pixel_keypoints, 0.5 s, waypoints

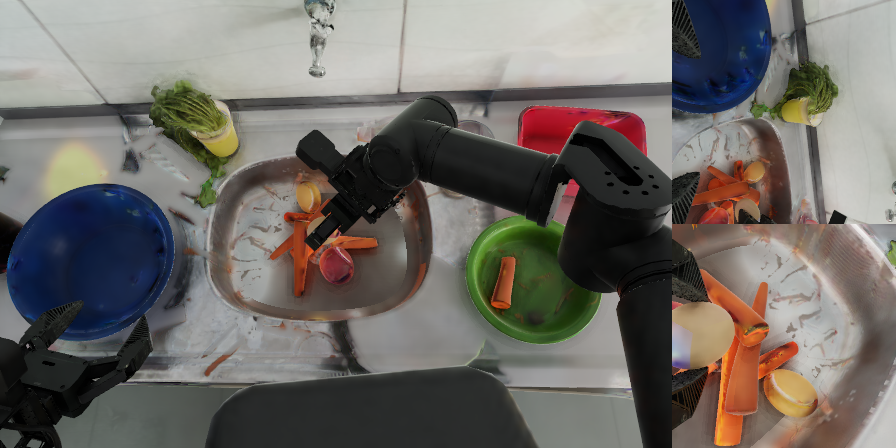R -24 15 911, -33 33 88, 63 -62 47, 59. L -312 112 678, 21 -58 79, 98 18 -13, 95. Camera 958, -5 -34 -94

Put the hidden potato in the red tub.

R510466455482511471495492451 L234713503
